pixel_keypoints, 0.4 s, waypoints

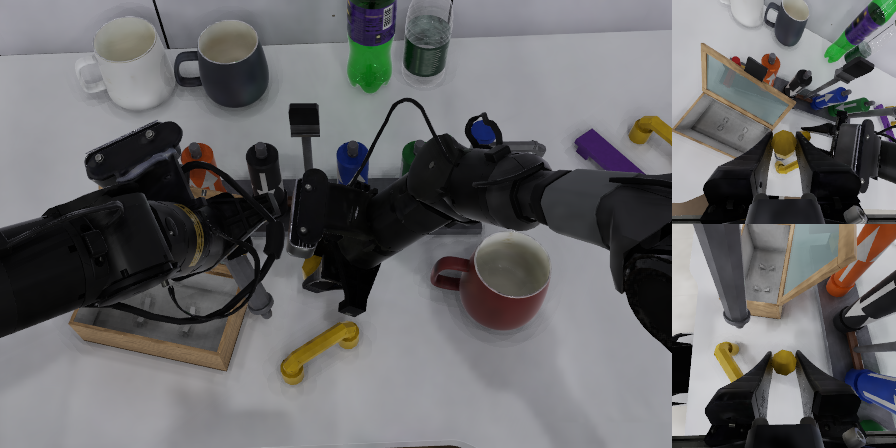R -21 49 731, -56 40 73, 5 -86 51, 27. L -108 9 632, 13 -1 99, 92 -38 -13, 27. Camera 719, -2 -50 -86

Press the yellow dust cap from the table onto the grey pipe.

R601491451509566453523537452 L337521500401505501370525498
